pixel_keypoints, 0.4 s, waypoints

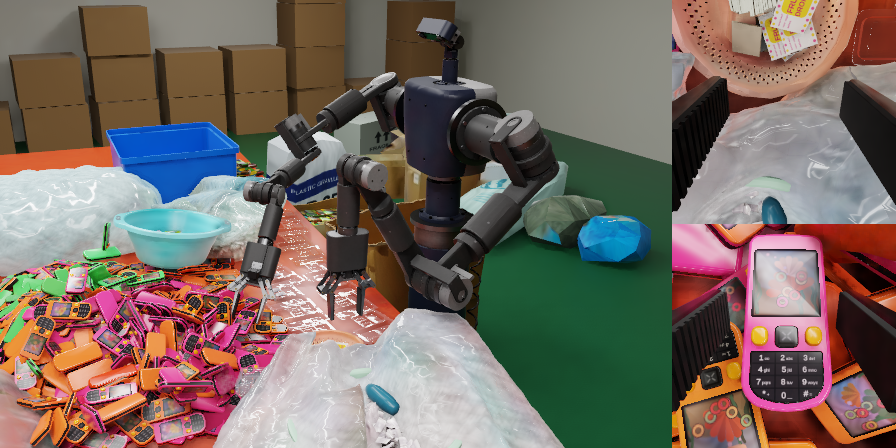R -230 238 1719, -23 94 -25, -97 -20 12, 58. L 21 198 1508, -2 94 34, 94 -10 34, 60. Camera 875, 0 -94 -34

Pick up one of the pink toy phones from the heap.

R422574499426648499394637500 L511559500527629501492637499
